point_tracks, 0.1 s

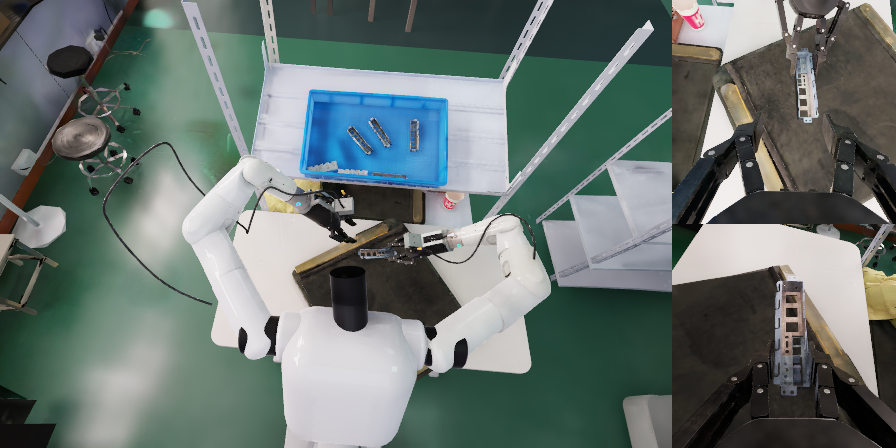R 180 107 1317, -80 23 55, -5 -94 33, 32. L 59 30 1233, 64 39 66, -3 87 -49, 60. Camera 1423, 2 -48 -88
0: (416.3, 247.1, 1.251)
1: (386.3, 260.6, 1.309)
2: (385.0, 246.7, 1.326)
10: (330.3, 218.5, 1.154)
11: (353.3, 243.4, 1.213)
12: (353.4, 222.5, 1.252)

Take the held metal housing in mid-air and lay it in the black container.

0: (424.0, 255.4, 1.255)
1: (393.0, 263.4, 1.318)
2: (392.8, 258.0, 1.325)
10: (330.4, 218.5, 1.154)
11: (353.4, 243.5, 1.213)
12: (353.4, 222.4, 1.253)
